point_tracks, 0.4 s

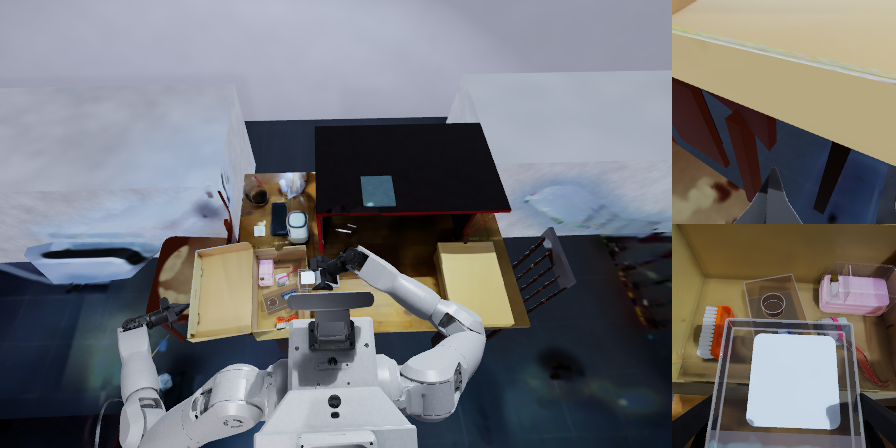R -87 212 1415, -76 42 50, -14 -85 51, 83. L -592 328 1466, 78 -29 55, 56 71 -42, 0. Camera 1491, 1 -53 -85
0: (337.0, 267.1, 1.356)
1: (315.0, 290.9, 1.389)
2: (312.1, 266.4, 1.441)
10: (157.6, 318.2, 1.399)
11: (190.0, 307.4, 1.461)
12: (188.0, 303.4, 1.470)

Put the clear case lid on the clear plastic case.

0: (316.7, 266.6, 1.344)
1: (298.2, 292.6, 1.378)
2: (292.7, 269.5, 1.425)
10: (158.4, 318.2, 1.401)
11: (190.7, 307.4, 1.463)
12: (188.8, 303.4, 1.472)
